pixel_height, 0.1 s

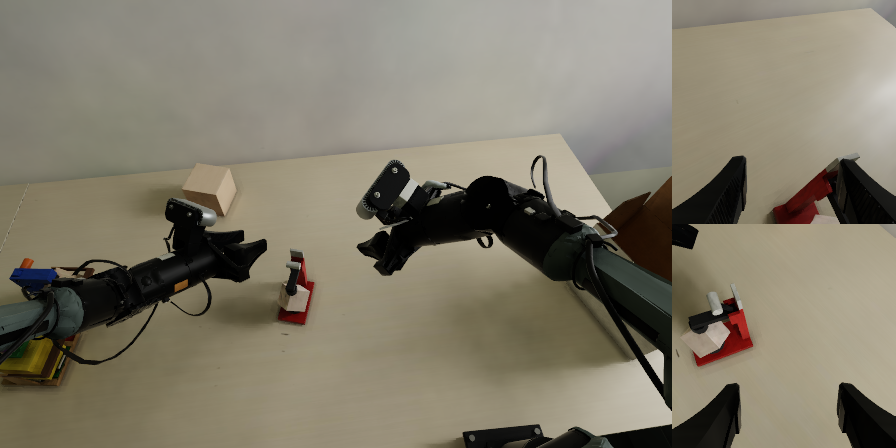R 62 501 329, -51 78 36, 54 -4 84, 59. L -150 558 350, 60 46 66, 80 -30 -52, 51. Camera 723, 0 82 57, 100 0 0

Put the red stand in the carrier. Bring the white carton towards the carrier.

R427239238502534499499 L253221191501487516500
